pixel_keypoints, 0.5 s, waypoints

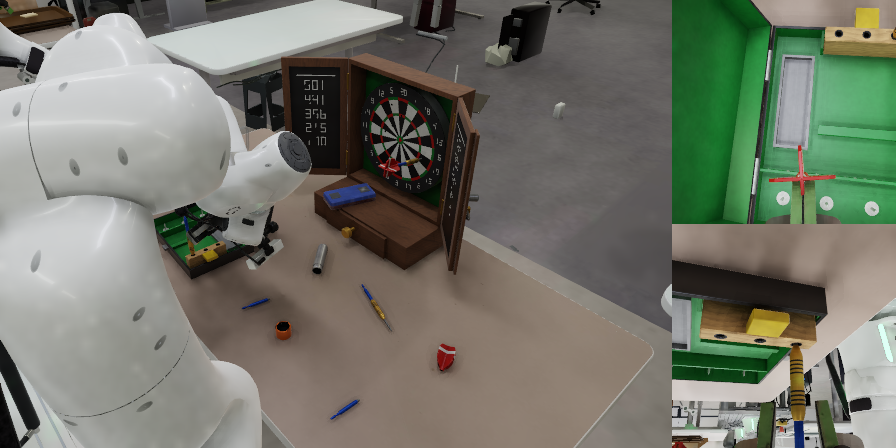R -266 18 1032, -60 37 71, -51 51 -70, 23. L -329 -115 1164, 39 90 18, -69 42 -59, 2. Camera 720, 0 -82 -58

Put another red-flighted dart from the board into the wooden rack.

R414438493394483490383505484 L333374555354448557359443554
